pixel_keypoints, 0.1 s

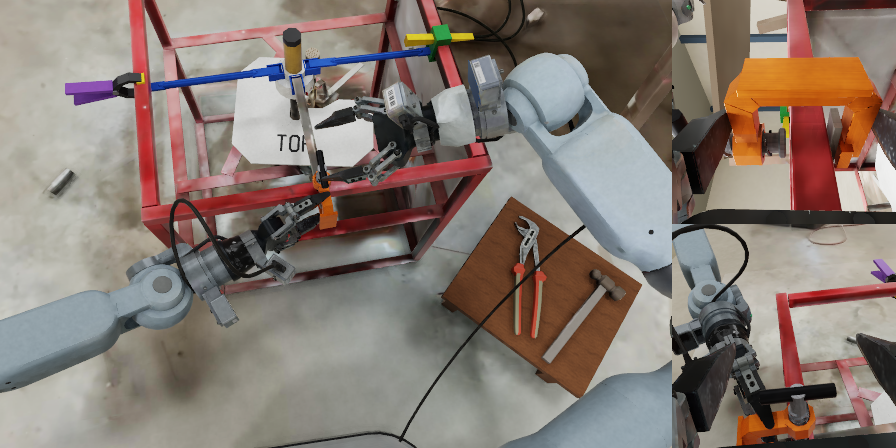R -19 -101 646, -95 21 23, -13 -94 32, 81. L -17 -32 759, 84 -49 22, -5 33 94, 82. Camera 1297, 5 -33 -94

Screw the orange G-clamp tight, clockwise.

R569368521492452521482355522 L426525500489481476491461527
